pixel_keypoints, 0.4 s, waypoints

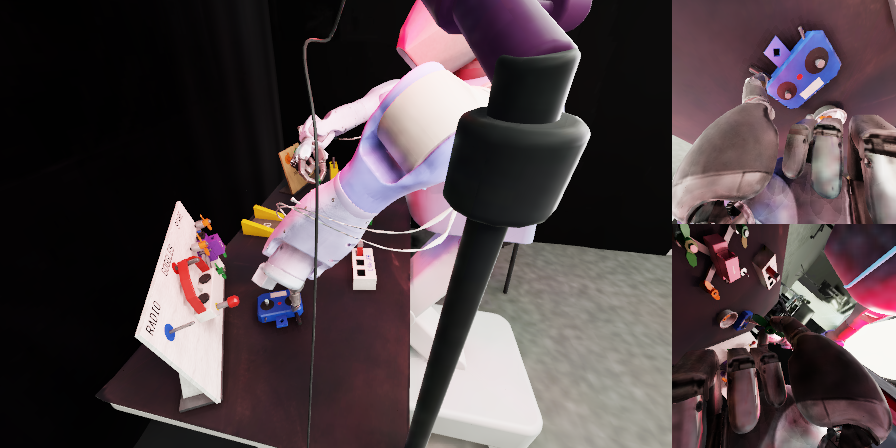R -60 -141 939, 42 89 -19, 90 -37 24, 13, tips -47 -78 196, -45 -99 196, -28 -75 101, -8 -76 93, 11 -84 84. L -121 168 723, -34 83 45, -25 -54 80, 90, tips -61 45 196, -62 151 196, -28 79 96, -7 80 91, 13 87 82. Camera 597, 0 -83 -55

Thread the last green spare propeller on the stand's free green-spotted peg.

R468384535477425511484421504t500501500m500500500 L465545500449577504454628496t500500500i500500500
